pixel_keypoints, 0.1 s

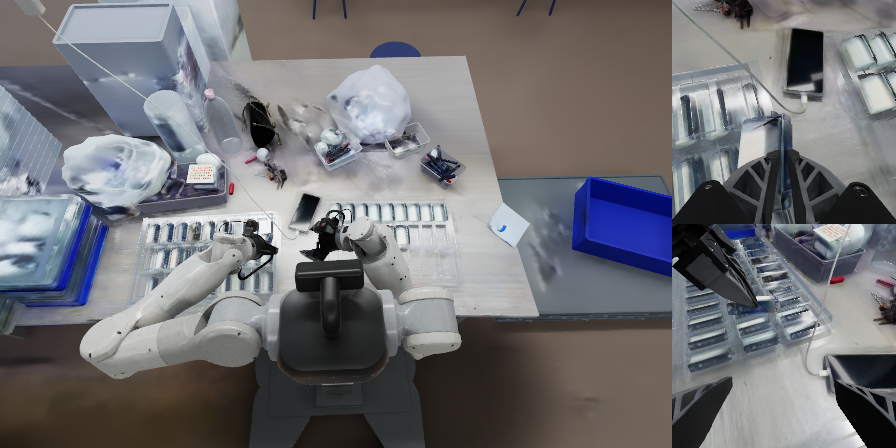R -84 55 1173, -71 8 70, 33 -84 43, 80. L -225 65 1189, 23 -6 97, 96 16 -22, 6. Camera 1232, -2 -46 -89

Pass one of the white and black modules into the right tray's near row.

L433535498451529499446528497
